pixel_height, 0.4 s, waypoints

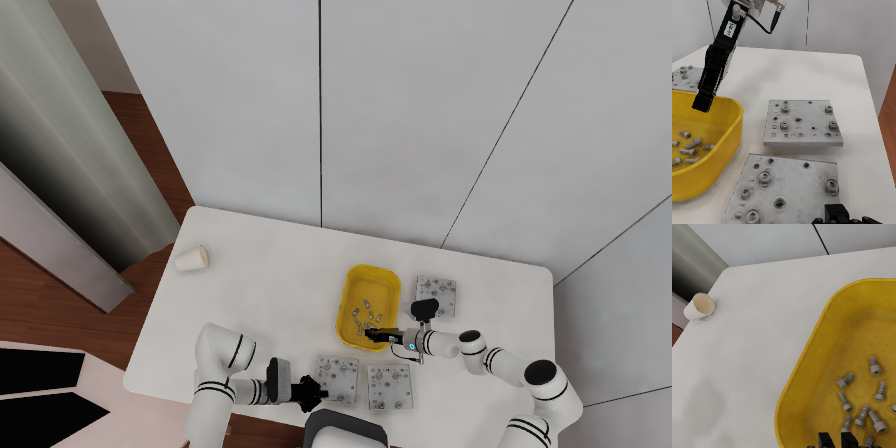R 127 1268 328, -61 73 31, 79 53 31, 13. L 1 1302 172, 81 59 6, 7 0 -100, 0. Camera 1359, 2 89 46, 100 -2 0

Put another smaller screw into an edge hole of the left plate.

R371330076532479463499 L324394058499500500500
